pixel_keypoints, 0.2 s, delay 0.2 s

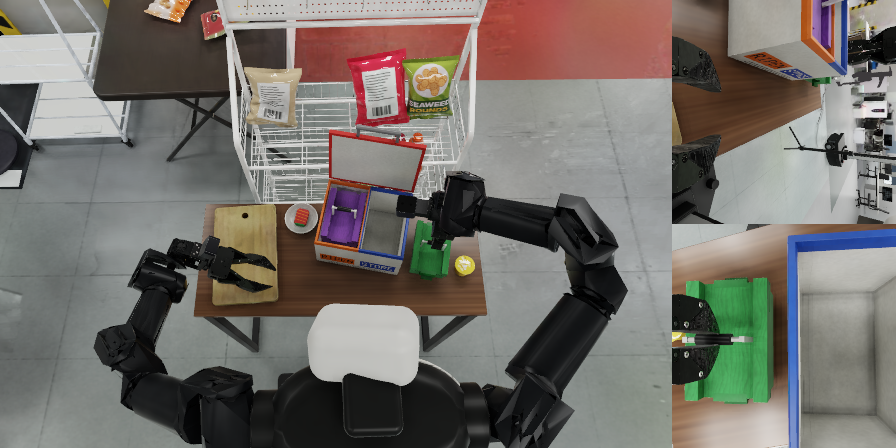R 273 51 1291, 2 39 92, 19 -90 38, 12. L -176 147 1279, 90 31 31, -19 91 -37, 47. Camera 1347, -1 -38 -93

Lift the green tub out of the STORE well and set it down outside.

R606503506597532508597522504 L393561500433600499439561501
